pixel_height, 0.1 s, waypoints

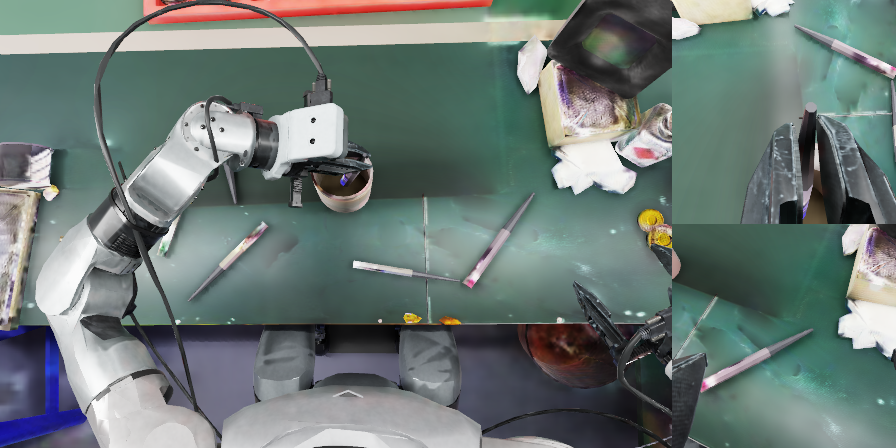R 267 510 10, -33 59 74, 91 0 41, 82. L 7 537 134, 86 51 -2, -3 1 -100, 7. Camera 701, -4 99 11, 100 4 0

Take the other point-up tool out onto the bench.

R620271192 L362148214498500498496
